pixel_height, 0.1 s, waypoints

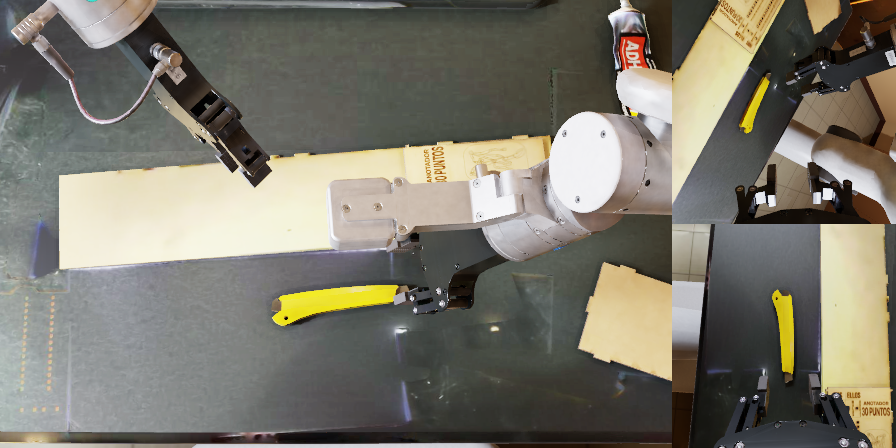R 56 767 167, -47 88 -6, -13 0 99, 37. L -73 655 226, 47 77 -44, 54 -64 -54, 29. Camera 871, 0 97 26, 100 0 0

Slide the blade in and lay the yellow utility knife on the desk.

done
